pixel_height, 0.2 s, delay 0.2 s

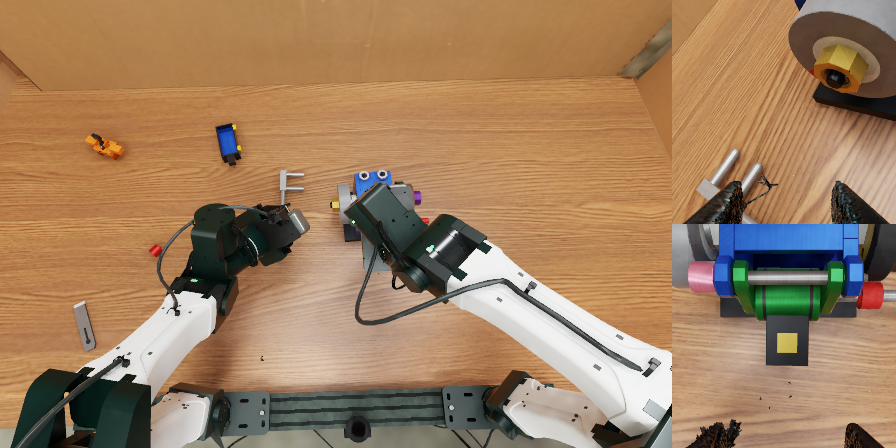R 91 621 211, -4 91 41, 100 1 9, 39. L -82 661 276, 56 46 69, 53 44 -73, 32. Camera 785, 1 93 37, 100 -1 0

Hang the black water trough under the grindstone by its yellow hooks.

R387242164500500500501 L272193108486456487501
